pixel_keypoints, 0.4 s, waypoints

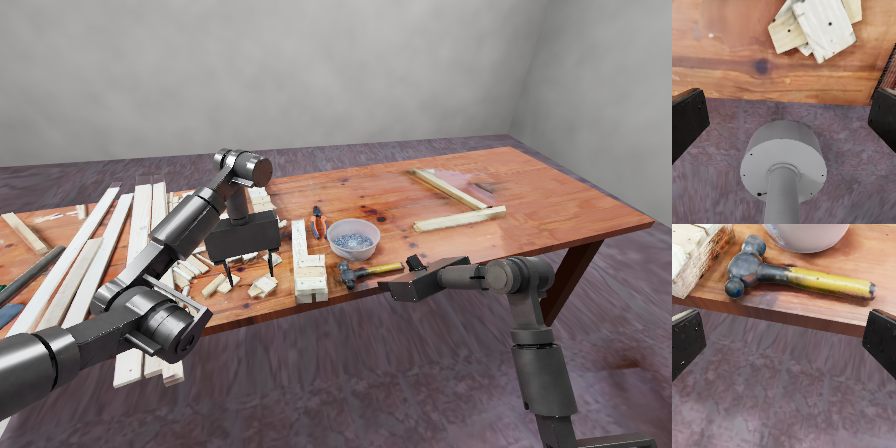R 159 141 821, -37 17 91, 87 -28 41, 94. L -218 134 825, 0 81 58, 94 -20 29, 94. Base. Camera 702, 0 -81 -58

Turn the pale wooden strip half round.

R591581500544593500578571500 L408523500438569500394585500 B518507483
